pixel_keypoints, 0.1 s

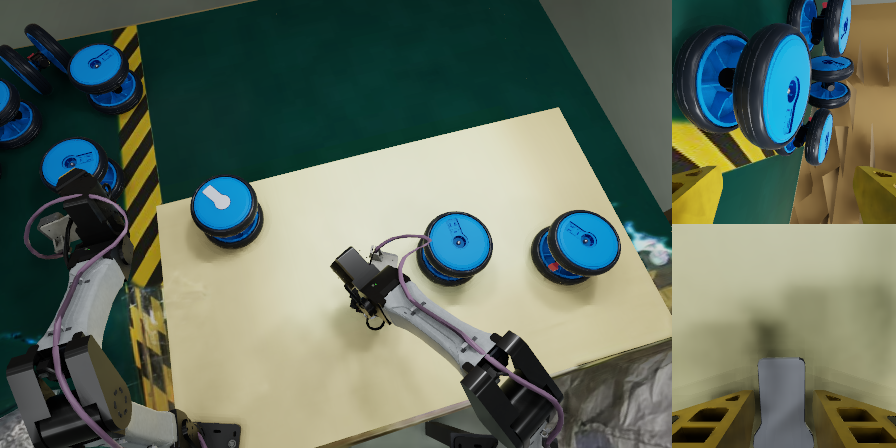R 81 164 946, 4 19 98, 97 21 -8, 30. L -494 -64 864, -60 -47 65, -29 -63 -72, 67. Camera 956, 0 -36 -93

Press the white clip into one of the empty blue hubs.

R540609490528609491547616491 L269493500237427497269475502
